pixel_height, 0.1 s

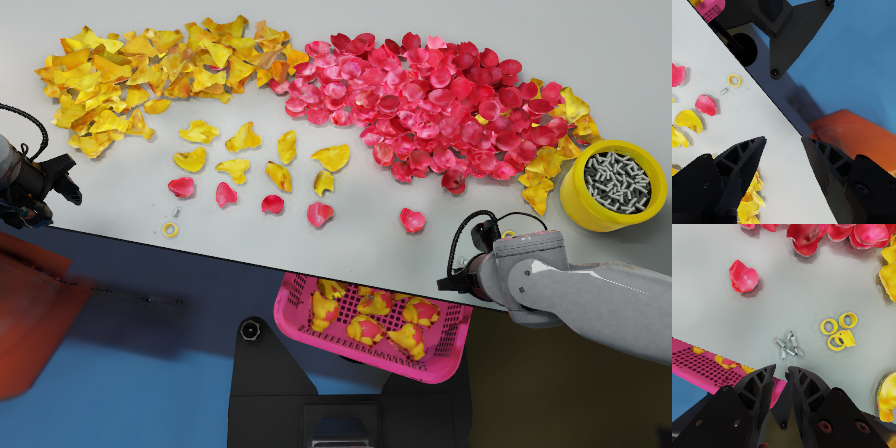R 216 793 164, -3 98 21, 99 0 16, 18. L -453 721 266, 0 100 0, -77 -1 -63, 43. Camera 853, -1 95 32, 100 1 0

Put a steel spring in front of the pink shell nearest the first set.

R469281055500500500499 L061210132500500500501
